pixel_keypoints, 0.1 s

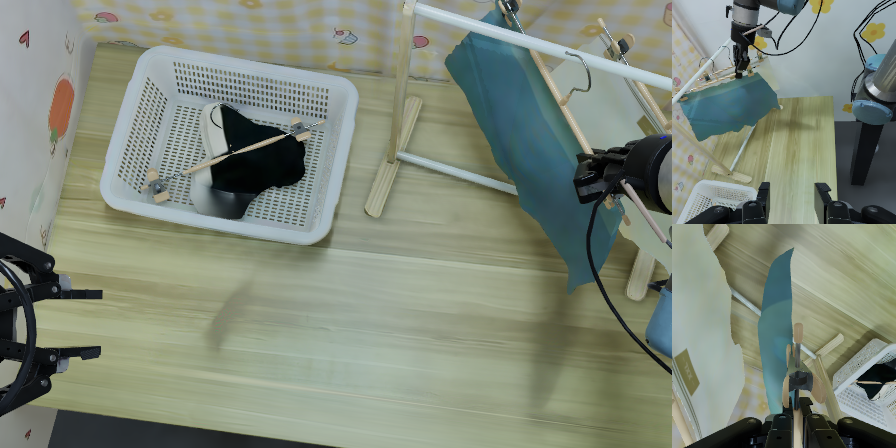R 284 -69 927, -24 -16 96, -91 39 -16, 8. L -202 79 665, 65 7 76, 1 100 -10, 39. Camera 1255, 0 -29 -96

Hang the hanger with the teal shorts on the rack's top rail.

R808390511750377508735386509 L117652500248707500249587500
